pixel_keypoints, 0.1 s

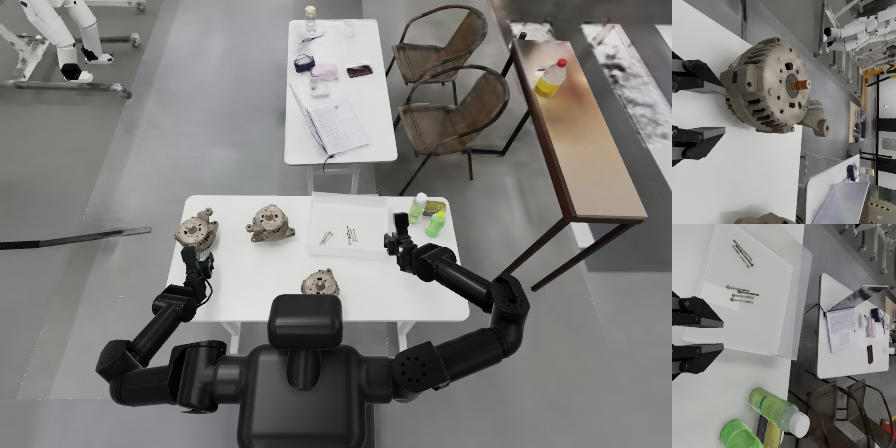R 202 47 1376, -13 -26 96, 99 -13 10, 18. L -513 126 1449, -14 -46 87, 99 -12 10, 37. Camera 1430, 3 -49 -87

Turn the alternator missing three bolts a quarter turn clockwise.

R564535500548520500560518500 L357579502369550502352555500
